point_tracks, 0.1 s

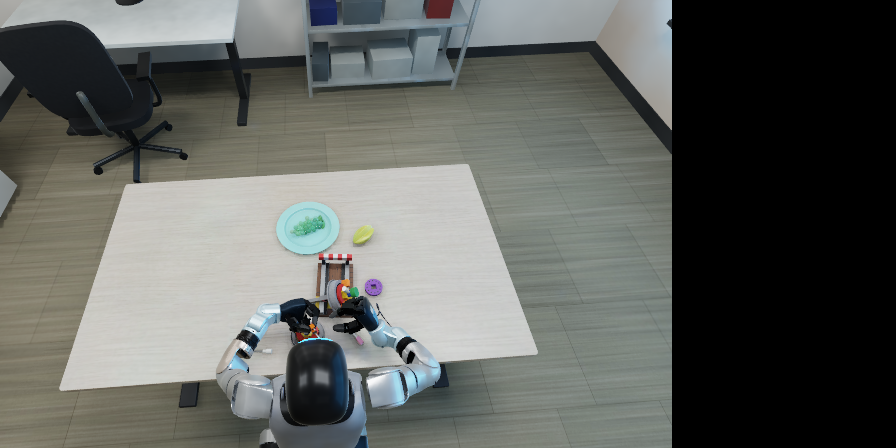R -6 282 1071, -89 39 -23, -24 -84 -48, 40, tips -56 57 113, -53 105 120, -62 49 36. L -69 299 1061, 57 49 -66, 82 -40 41, 10, tips 0 73 121, 0 91 127, 42 42 54. Camera 1215, -1 -56 -83
0: (370.1, 303.2, 1.099)
1: (336.6, 328.8, 1.086)
2: (331.4, 314.0, 1.057)
3: (-0.056, 0.057, 0.113)
4: (-0.053, 0.105, 0.120)
5: (-0.062, 0.049, 0.036)
10: (291.3, 302.2, 1.140)
11: (316.2, 326.0, 1.067)
12: (307.4, 331.3, 1.055)
13: (0.000, 0.073, 0.121)
14: (0.000, 0.091, 0.127)
15: (0.042, 0.042, 0.054)

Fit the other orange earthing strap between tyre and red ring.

0: (381.5, 297.9, 1.097)
1: (350.1, 326.3, 1.092)
2: (341.8, 309.2, 1.067)
3: (-0.056, 0.058, 0.113)
4: (-0.053, 0.104, 0.120)
10: (292.6, 295.5, 1.124)
11: (314.8, 325.6, 1.061)
12: (308.7, 329.1, 1.054)
